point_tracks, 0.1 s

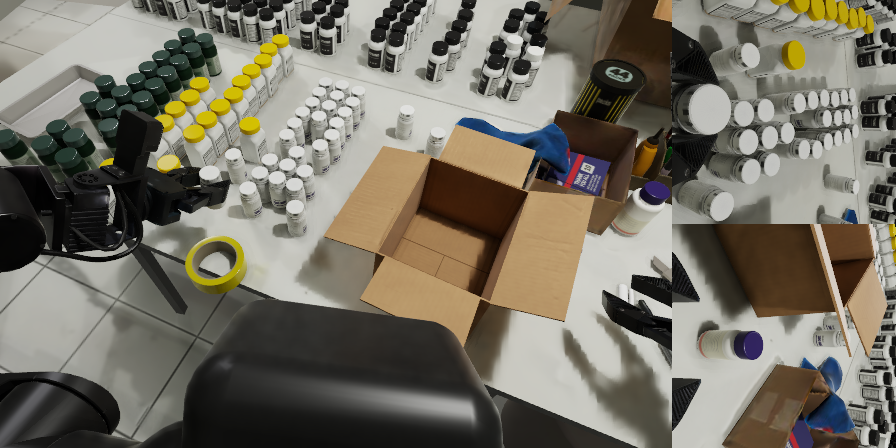R 454 107 686, -36 -32 87, 90 -35 25, 58. L -213 -74 759, 42 -24 88, 84 47 -27, 38. Camera 726, 0 -58 -81
0: (705.0, 331.8, 0.581)
1: (602.7, 300.7, 0.676)
2: (639.3, 281.6, 0.695)
10: (163.0, 194.0, 0.654)
11: (228.0, 189.3, 0.751)
12: (202.9, 174.8, 0.767)

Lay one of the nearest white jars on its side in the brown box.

0: (684.4, 311.2, 0.616)
1: (588.6, 286.1, 0.708)
2: (621.7, 266.7, 0.730)
10: (183.1, 179.6, 0.624)
11: (251.2, 187.2, 0.716)
12: (232.4, 168.6, 0.734)
